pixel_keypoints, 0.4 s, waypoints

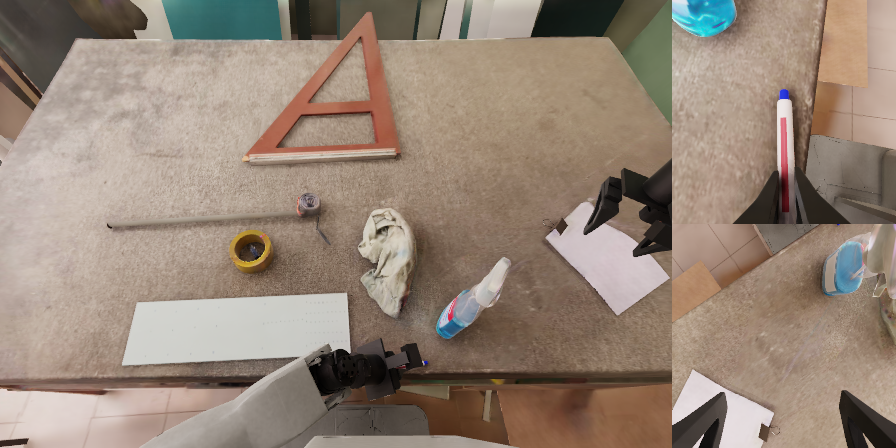R 425 22 507, -14 66 73, -85 -46 25, 71. L 138 314 721, 69 27 68, 19 83 -53, 10. Base. Head 0 61. Camera 796, 0 -49 -87

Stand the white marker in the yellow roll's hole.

R847432499809544499744500501 L529718498565723503562708496 B500500500 E500500
